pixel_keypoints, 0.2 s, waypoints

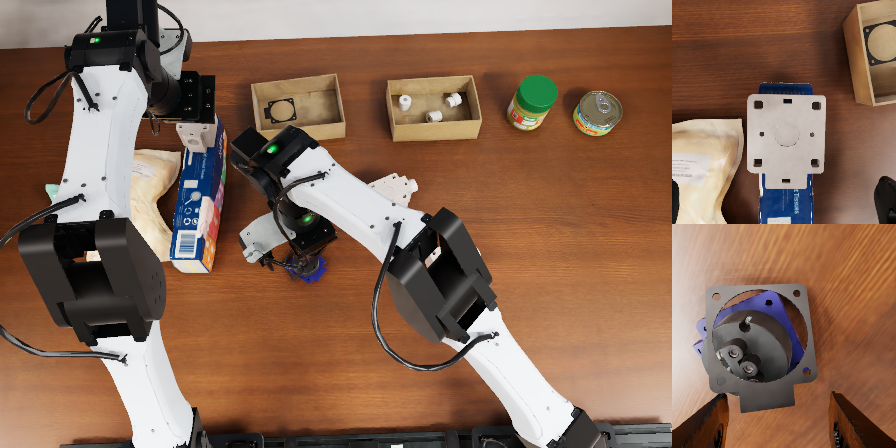R -46 30 909, 7 46 89, -50 -75 43, 47. L -235 -174 846, 2 2 100, 100 2 -2, 89. Camera 900, -1 -36 -93

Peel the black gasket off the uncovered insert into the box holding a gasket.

R463479502481551505465512499 L318297500382329500309327500
